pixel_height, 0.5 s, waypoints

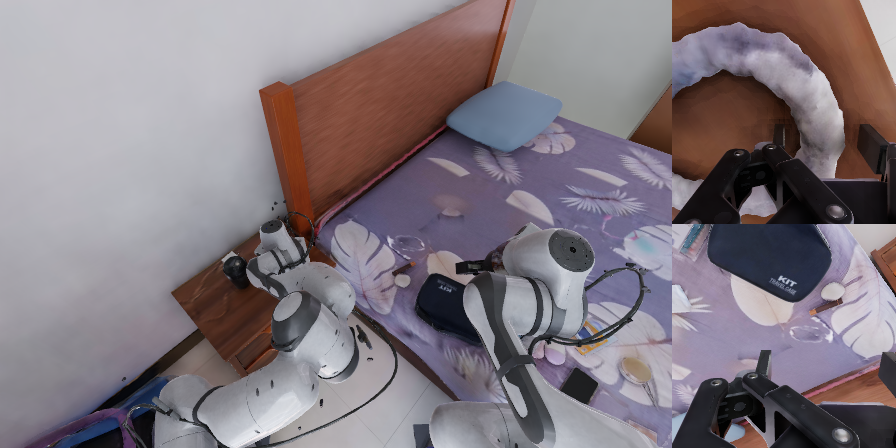R 347 714 459, -2 88 47, -100 -2 0, 89. L -220 1106 666, -1 100 0, 25 0 -97, 64. Camera 1115, -2 75 66, 100 2 0

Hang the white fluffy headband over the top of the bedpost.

L285283008501500500499
